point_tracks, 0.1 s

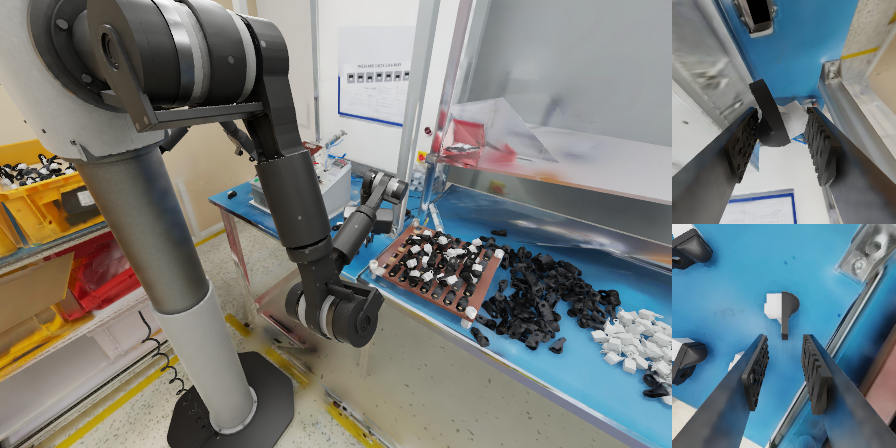R 104 45 940, 7 54 84, 99 8 -13, 26. L -356 -298 1228, 32 47 82, -66 -51 55, 36. Camera 629, 0 -82 -57
0: (368.2, 217.0, 0.839)
1: (360.3, 236.7, 0.943)
2: (374.2, 238.0, 0.936)
10: (237.7, 135.7, 1.130)
11: (251.3, 153.4, 1.244)
12: (257.7, 158.2, 1.213)

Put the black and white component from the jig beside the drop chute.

0: (368.2, 217.0, 0.839)
1: (360.3, 236.7, 0.943)
2: (374.3, 237.9, 0.936)
10: (243.3, 145.0, 1.181)
11: (256.4, 163.2, 1.286)
12: (258.9, 164.8, 1.276)
